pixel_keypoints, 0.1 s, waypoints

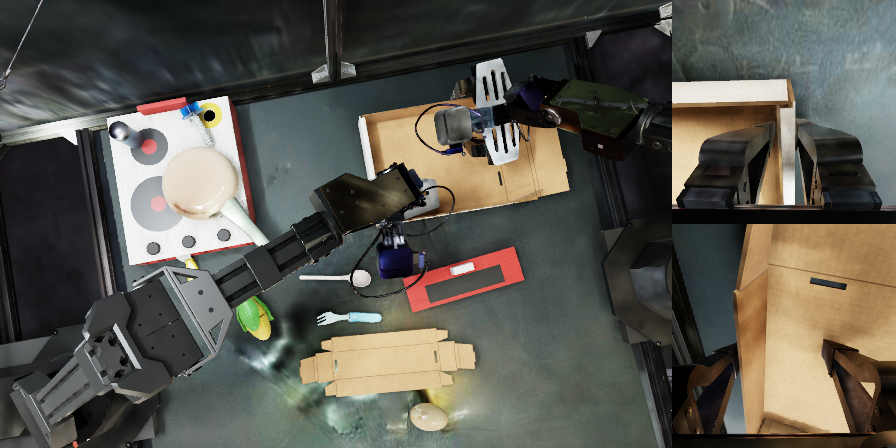R 209 -176 758, -31 -13 94, 24 95 21, 62. L 68 -33 754, -1 7 100, -99 14 -2, 12. Camera 767, 0 -7 -100

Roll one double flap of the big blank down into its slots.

R668350531619326532630400527 L547451497533468498545465497
